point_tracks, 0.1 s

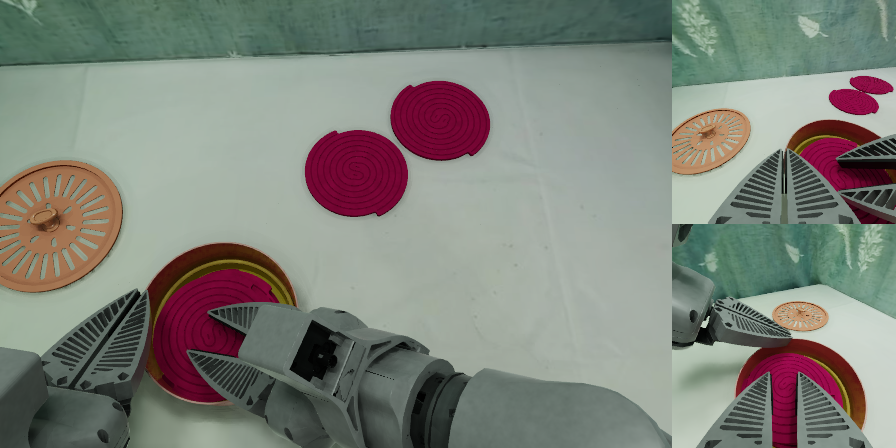R -115 108 480, -74 -5 67, 39 -84 37, 31. L -191 79 488, 12 -51 85, 99 13 -6, 3. Camera 538, -1 -40 -92
0: (302.6, 368.7, 0.400)
1: (200.7, 363.6, 0.471)
2: (226.3, 313.6, 0.490)
10: (64.5, 408.6, 0.385)
11: (148.2, 307.8, 0.487)
12: (125.3, 304.4, 0.488)

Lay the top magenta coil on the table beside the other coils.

0: (302.5, 366.3, 0.400)
1: (200.5, 360.8, 0.471)
2: (226.1, 310.9, 0.489)
10: (64.3, 408.9, 0.385)
11: (146.8, 307.8, 0.487)
12: (126.6, 304.8, 0.488)
